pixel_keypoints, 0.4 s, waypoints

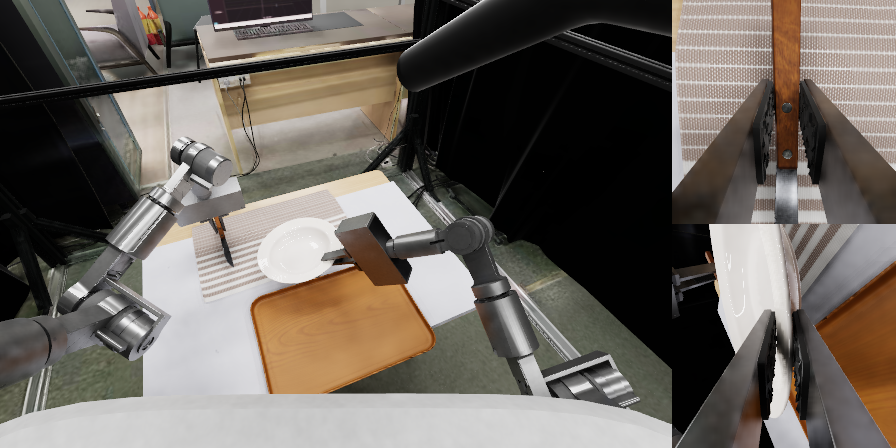R -16 82 750, -73 19 66, 56 72 41, 8. L -328 8 899, -11 47 87, 91 -31 28, 14. Base. Camera 708, 0 -68 -73

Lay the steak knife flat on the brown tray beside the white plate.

R567573442516586433521594432 L378460438397496443388496452 B500500500
